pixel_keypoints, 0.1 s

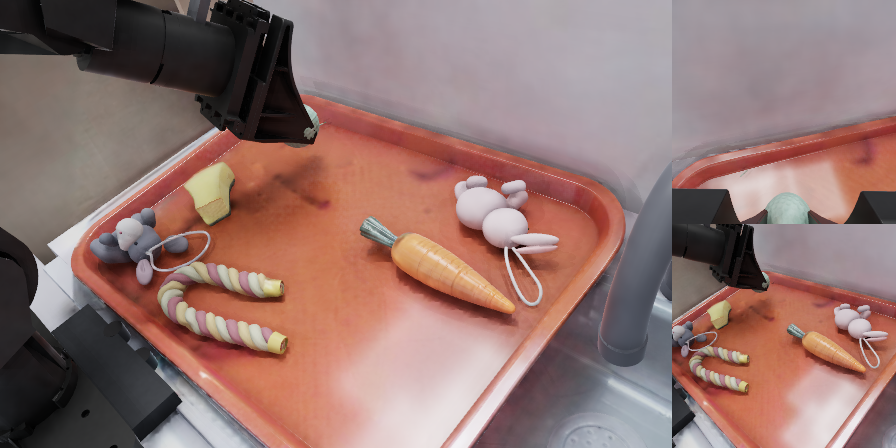R -38 -87 561, 80 6 60, 52 46 -72, 27. Camera 347, -24 -72 -66

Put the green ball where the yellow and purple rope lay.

R336351559456368520468393534
